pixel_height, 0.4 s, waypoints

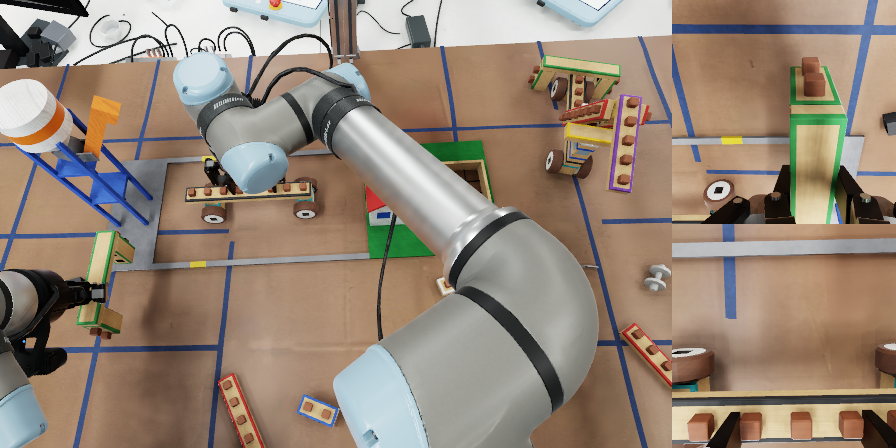R -201 751 416, 0 100 0, 100 0 3, 77. L -425 656 186, -4 94 34, -100 -3 -3, 31. Camera 828, -5 91 41, 100 5 0

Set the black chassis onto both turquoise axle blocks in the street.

R256191070500500500460 L093291172500500500469
